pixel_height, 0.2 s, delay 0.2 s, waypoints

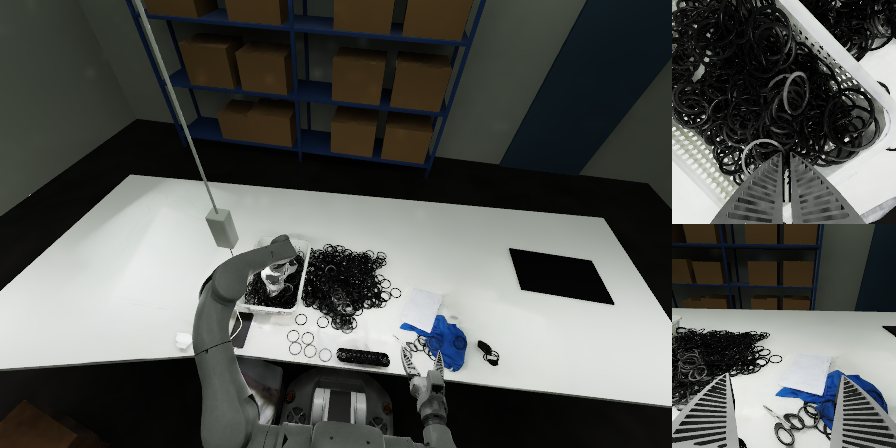R 338 1052 373, 11 37 92, 99 -1 -12, 119. L -247 1138 649, -22 97 9, 61 22 -76, 6. Camera 1280, 2 73 69, 100 -3 0

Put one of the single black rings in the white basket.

L269293130500499499494
